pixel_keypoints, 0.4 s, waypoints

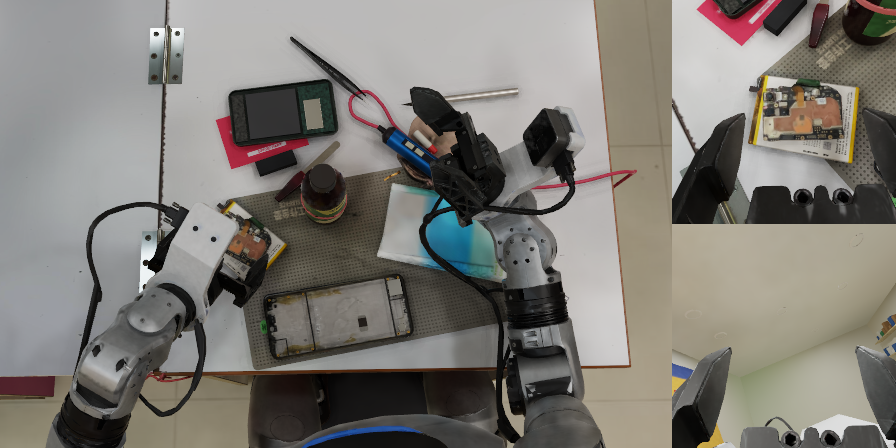R 82 -82 695, -56 -39 -73, -15 -82 56, 83. L -118 21 877, 35 -48 80, 88 46 -11, 79. Camera 905, 0 -23 -97

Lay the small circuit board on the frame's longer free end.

R649448500606433498579296501 L348630539436569536364513535
